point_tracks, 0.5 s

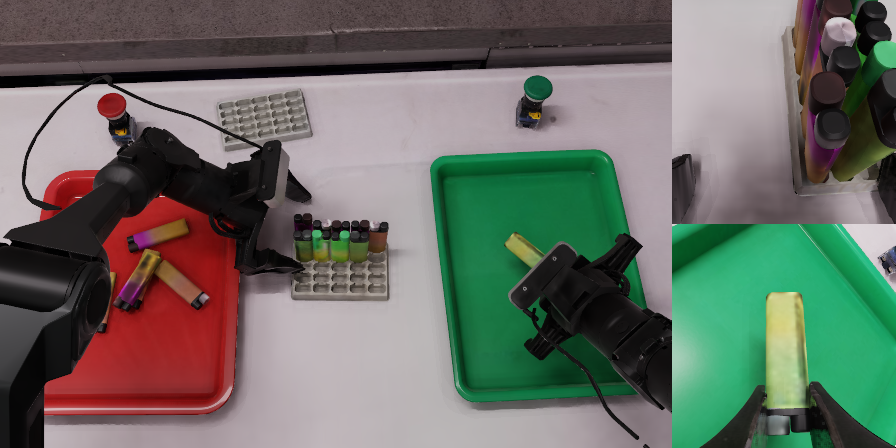R 252 57 854, -15 -29 94, 63 -77 -13, 22. L -50 9 939, 71 37 60, -7 88 -46, 100. Camera 871, 0 -43 -90
0: (603.8, 314.6, 0.741)
1: (540.4, 286.3, 0.857)
2: (564.4, 259.1, 0.852)
10: (221.0, 194.0, 0.867)
11: (292.5, 273.5, 0.911)
12: (301.0, 190.3, 0.967)

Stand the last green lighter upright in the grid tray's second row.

0: (579.0, 296.9, 0.715)
1: (521.5, 264.6, 0.831)
2: (530.3, 239.4, 0.822)
10: (221.2, 194.7, 0.869)
11: (290.5, 275.7, 0.913)
12: (300.7, 192.8, 0.969)
